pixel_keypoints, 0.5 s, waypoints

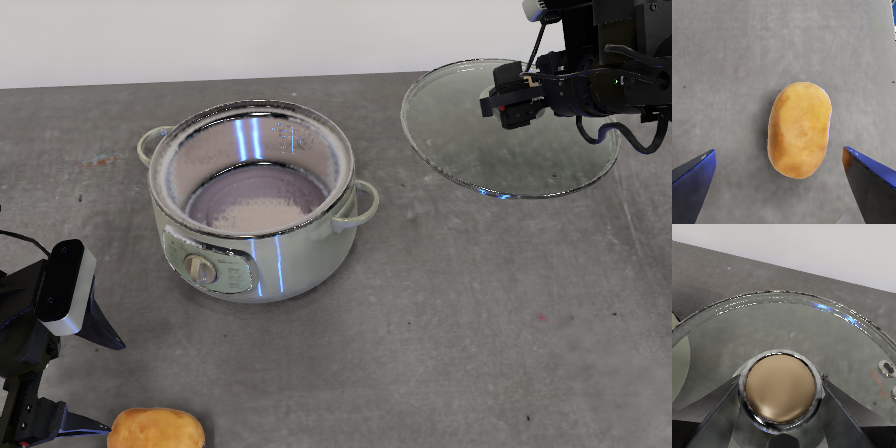R 189 -139 645, -28 -15 95, 94 -25 24, 45. L -205 141 542, 48 54 69, 7 76 -64, 77. Camera 610, 0 -68 -74

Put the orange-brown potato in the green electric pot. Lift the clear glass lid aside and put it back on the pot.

R755293502670309510685303494 L148670513248847495281686503
